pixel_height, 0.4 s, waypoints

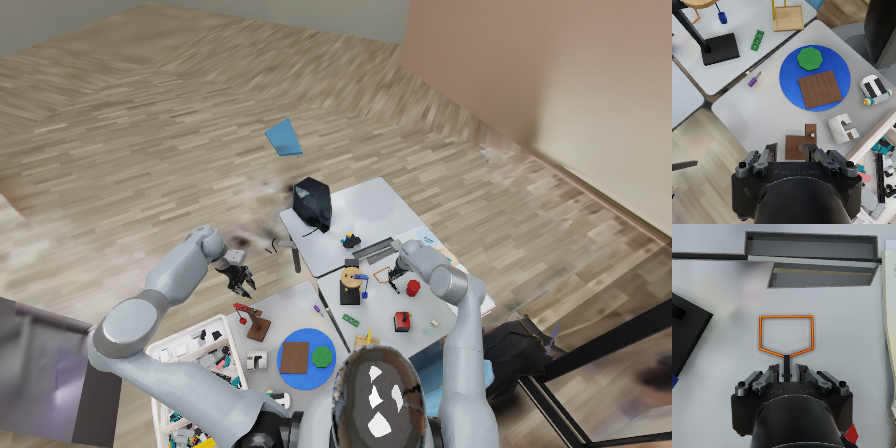R 273 1251 705, -9 98 15, 87 0 49, 24. L -295 1027 521, 28 96 -7, -25 0 -97, 37. Camera 1292, 1 77 64, 100 -1 0

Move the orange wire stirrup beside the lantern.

R391281025498499500499 L252293266500500500501
